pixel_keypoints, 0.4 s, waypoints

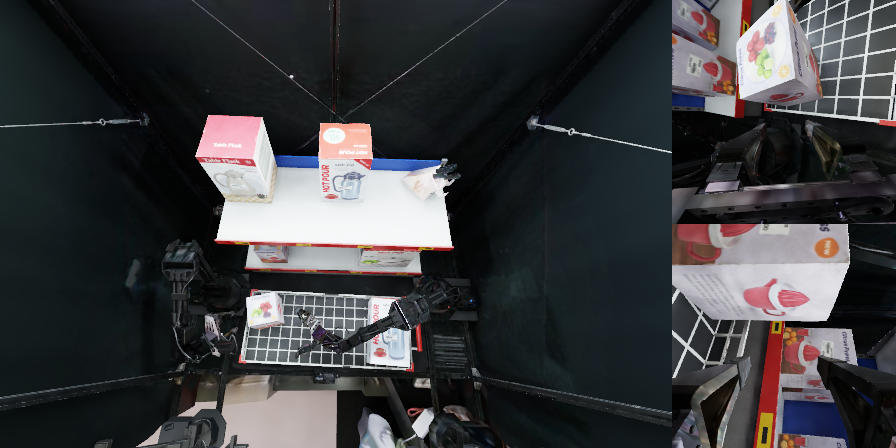R -153 344 1089, -79 -52 32, -5 -47 -88, 55. L -391 374 1038, 48 -20 85, 9 98 18, 55. Camera 1286, 2 -41 -91

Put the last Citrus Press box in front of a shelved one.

R484661509461636508458630498 L373673525402659522398633522
